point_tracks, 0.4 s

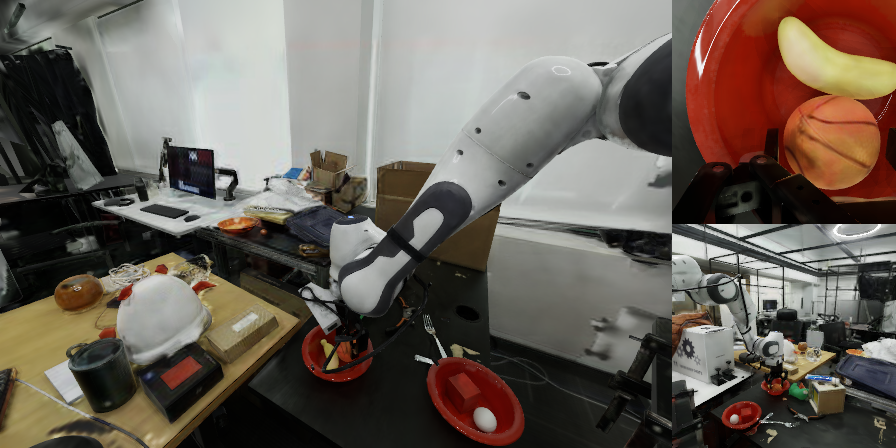R 28 308 633, -1 93 36, -48 -32 82, 71. Camera 563, 1 -93 -36
0: (348.1, 306.6, 0.589)
1: (356.7, 358.5, 0.595)
2: (338.3, 332.7, 0.670)

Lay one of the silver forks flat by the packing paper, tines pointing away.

0: (349.1, 299.0, 0.581)
1: (358.0, 351.8, 0.587)
2: (339.1, 326.5, 0.661)
